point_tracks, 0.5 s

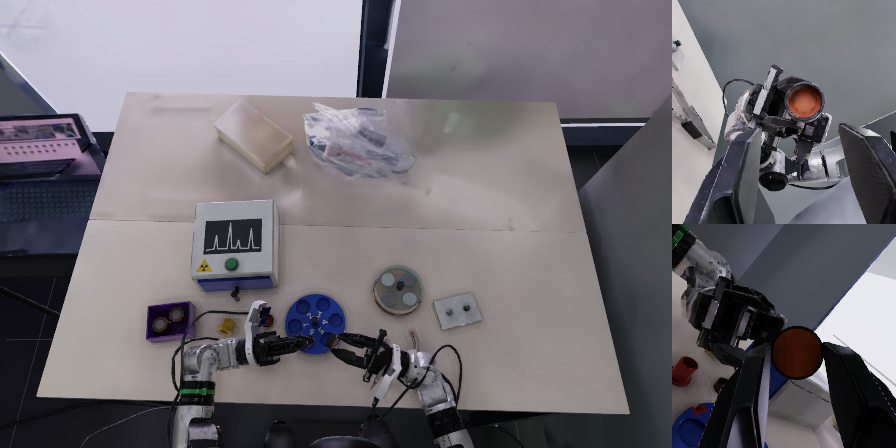R 5 222 825, -93 -33 -14, 36 -87 -33, 29. L -57 224 846, 96 -21 -21, -24 -15 -96, 42. Camera 985, 0 -43 -90
0: (398.3, 363.2, 0.841)
1: (334.1, 354.8, 0.833)
2: (343.6, 334.1, 0.817)
10: (247.9, 351.6, 0.870)
11: (300.7, 343.9, 0.816)
12: (310.7, 340.5, 0.875)

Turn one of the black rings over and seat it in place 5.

0: (398.4, 363.1, 0.841)
1: (337.0, 348.7, 0.828)
2: (340.9, 340.2, 0.821)
10: (258.3, 350.7, 0.871)
11: (309.3, 343.9, 0.809)
12: (321.0, 341.2, 0.868)
